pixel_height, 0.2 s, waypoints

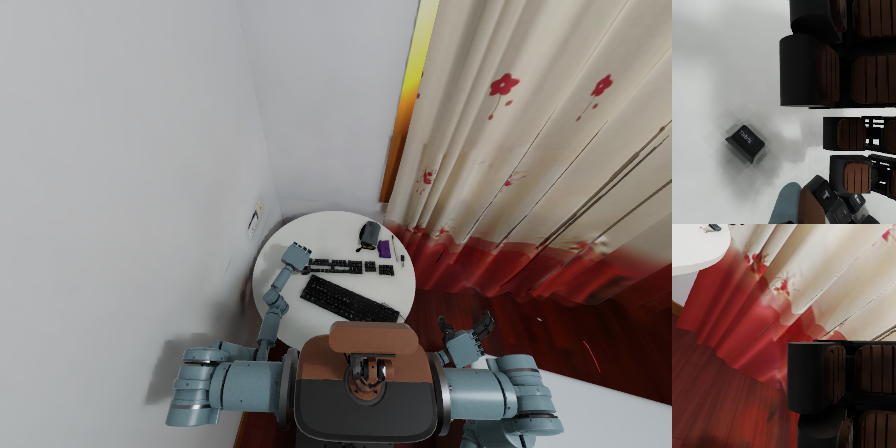R 488 1034 367, 1 62 78, -100 2 -1, 144, tips -79 -43 124, -125 -203 92, -100 -217 87, -14 -82 62, 6 -92 53. L -153 1134 693, -27 95 13, 7 -11 99, 16, tips -71 83 99, -70 111 106, -45 115 102, -12 82 61, 8 92 54. Camera 1176, 1 77 64, 100 -1 0

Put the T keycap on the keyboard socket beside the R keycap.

R458322142500500500499t500500500i500499499m500500499 L305264053500508502498t499500501m500500500l500500500
